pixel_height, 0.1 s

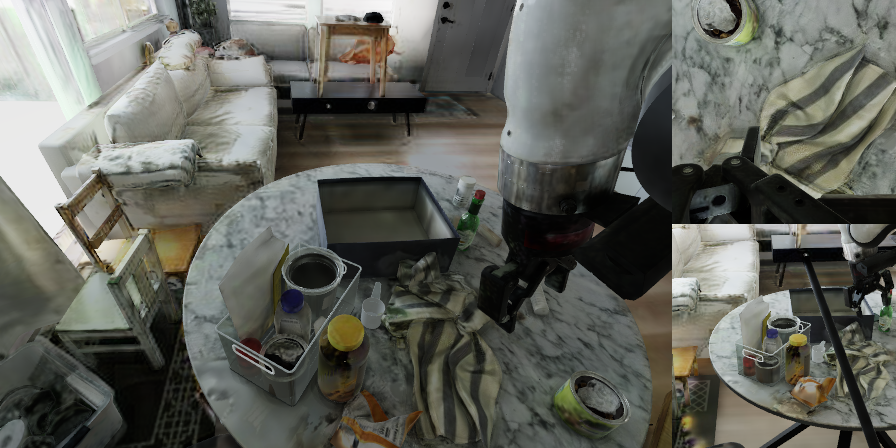R 251 312 245, 29 96 -4, -83 23 -51, 87. Camera 585, 3 62 78, 100 -5 0

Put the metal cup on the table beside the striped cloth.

R492293269499487506459
